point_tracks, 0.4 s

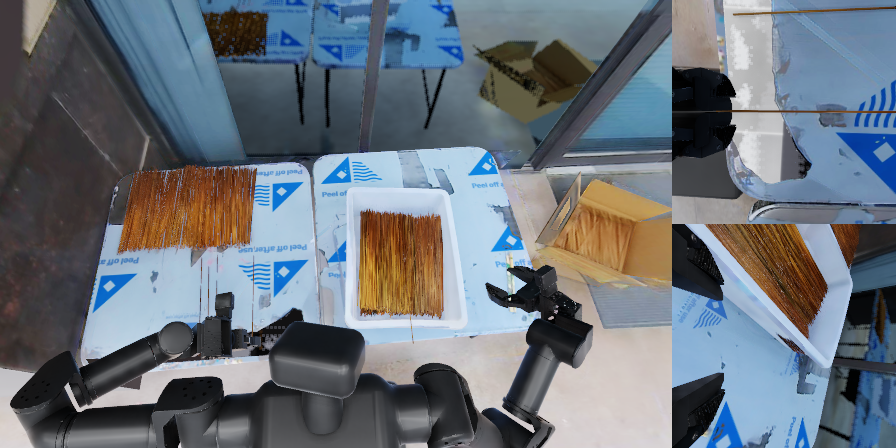R 502 161 1171, -43 -33 84, 85 -47 25, 82. L -264 375 1158, 20 36 91, 97 -18 -14, 2. Camera 1288, 1 -47 -88
0: (527.6, 293.7, 1.070)
1: (482.6, 283.3, 1.158)
2: (506.6, 266.9, 1.184)
10: (234.4, 341.2, 1.049)
11: (254.9, 343.3, 1.157)
12: (248.3, 344.3, 1.160)

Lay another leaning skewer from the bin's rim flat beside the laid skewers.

10: (209.5, 345.9, 1.091)
11: (228.3, 347.8, 1.201)
12: (222.3, 348.8, 1.202)
